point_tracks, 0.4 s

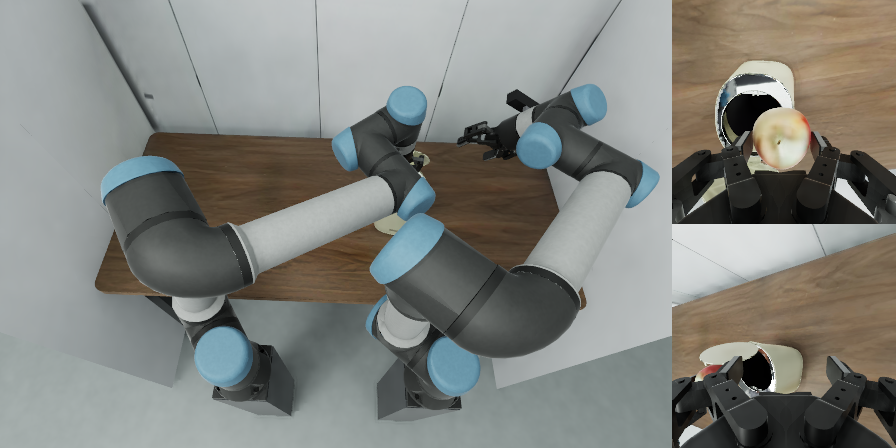R 350 -190 966, -45 13 89, 87 30 39, 85. L 145 -134 984, 3 32 95, -98 -16 9, 59. Camera 1010, 1 -50 -87
0: (513.3, 133.8, 0.859)
1: (457.7, 141.8, 0.945)
2: (487.4, 157.4, 0.986)
10: (397.1, 149.4, 0.870)
11: (376.5, 170.4, 0.987)
12: (406.7, 175.0, 0.980)

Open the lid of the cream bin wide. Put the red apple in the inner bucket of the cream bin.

0: (513.3, 133.8, 0.859)
1: (457.7, 141.7, 0.945)
2: (487.5, 157.4, 0.986)
10: (414.1, 154.3, 0.870)
11: (399.6, 174.3, 0.987)
12: (414.6, 176.9, 0.983)
